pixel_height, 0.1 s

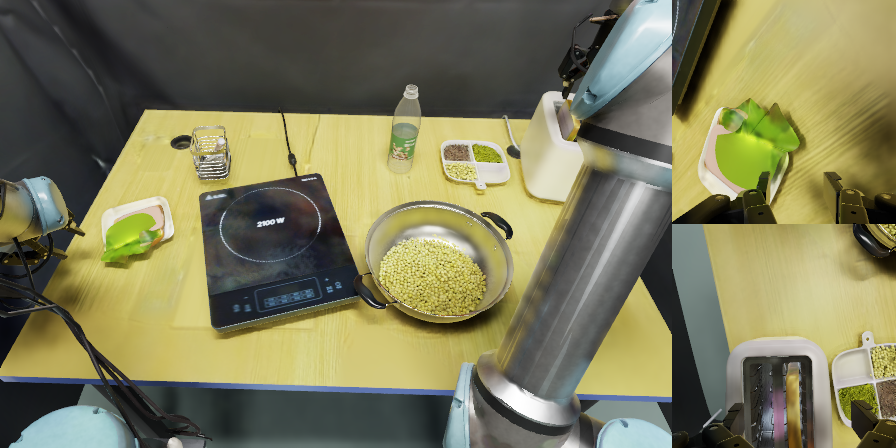R 521 479 777, 0 100 0, -98 0 19, 88. L -497 636 518, 30 88 36, -57 47 -67, 47. Camera 723, 1 74 67, 100 -1 0

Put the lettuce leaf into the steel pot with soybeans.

R587100244500500500500 L081250068512501489484
